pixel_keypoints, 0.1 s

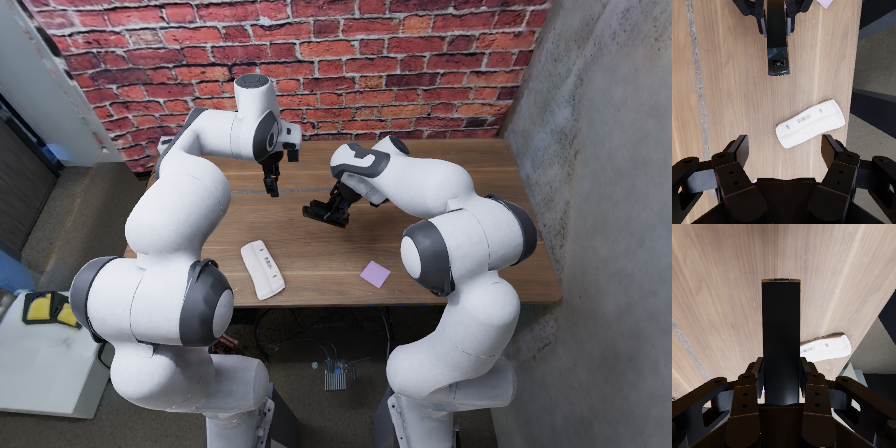R -21 -40 1205, -56 49 67, 8 83 -55, 31. L -167 -113 1063, 1 55 84, 3 84 -55, 67. Camera 1188, -1 -55 -84

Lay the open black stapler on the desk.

R509443496484469486484477500 L439389523444454520446415523
